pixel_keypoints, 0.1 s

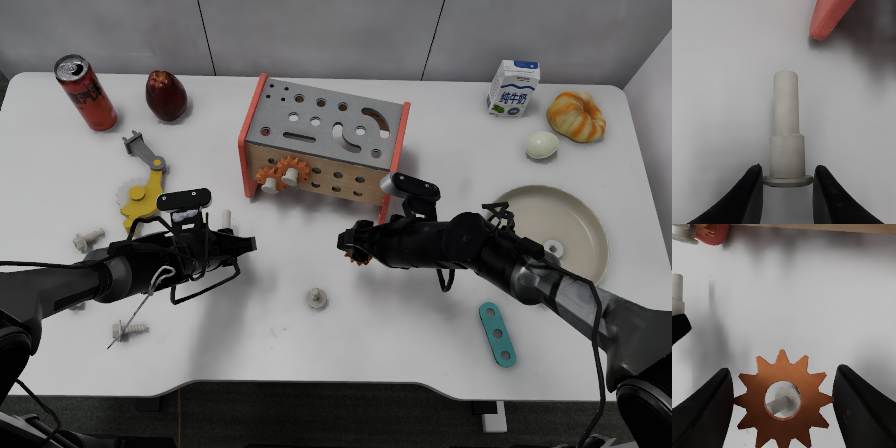R 36 28 789, -56 2 83, 82 18 55, 51. L -175 33 857, 18 -6 98, 97 -14 -18, 24. Camera 851, 3 -41 -91

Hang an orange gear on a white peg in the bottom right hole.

R566495501497503503512510477 L356552493402535492391536489
